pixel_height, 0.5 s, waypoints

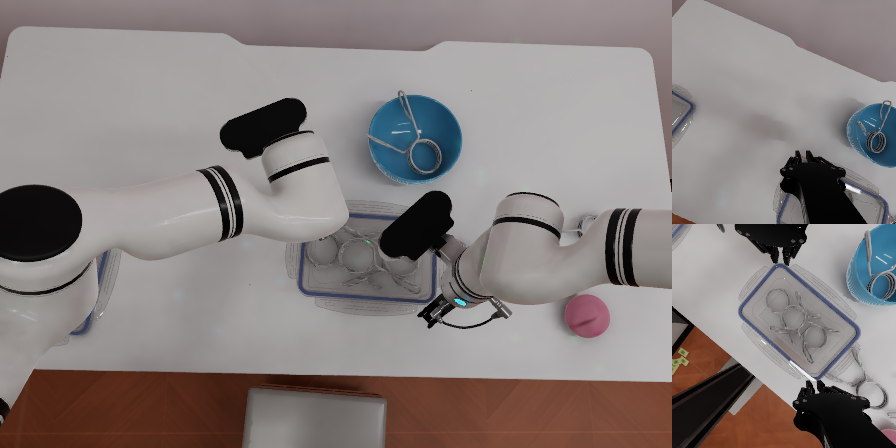R 169 774 79, -1 100 -8, 76 6 65, 13. L -23 768 227, -2 98 21, 93 -7 37, 16. Camera 846, 3 97 25, 100 -3 0

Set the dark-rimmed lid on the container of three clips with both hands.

R451309072501500501499 L324212078499500499498
